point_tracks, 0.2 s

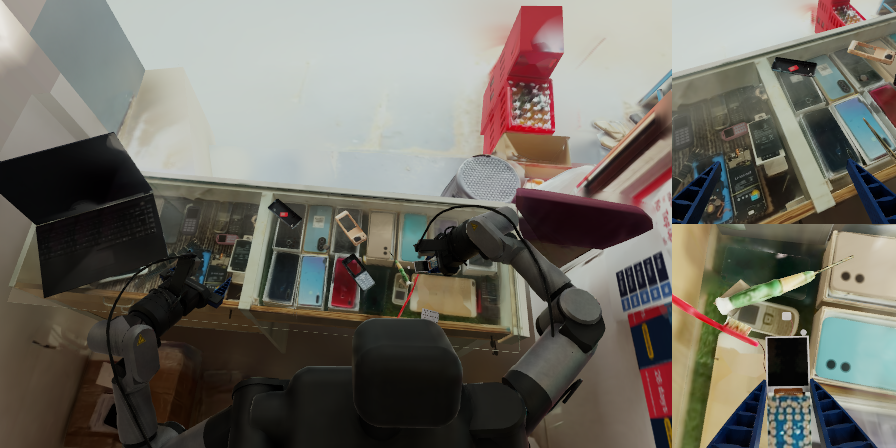R 282 121 1221, -35 44 83, -8 -90 44, 35. L -321 125 1047, 36 -40 84, 90 40 -19, 101. Camera 1172, -2 -43 -90
0: (454.3, 249.3, 1.122)
1: (432.2, 273.5, 1.209)
2: (428.9, 256.1, 1.234)
10: (178.3, 299.2, 0.946)
11: (230.4, 283.1, 1.036)
12: (190.6, 263.1, 1.058)

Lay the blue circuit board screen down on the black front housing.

0: (455.3, 246.7, 1.105)
1: (431.3, 269.4, 1.194)
2: (429.0, 255.4, 1.213)
10: (185.1, 302.1, 0.954)
11: (237.6, 288.1, 1.040)
12: (200.5, 262.0, 1.060)
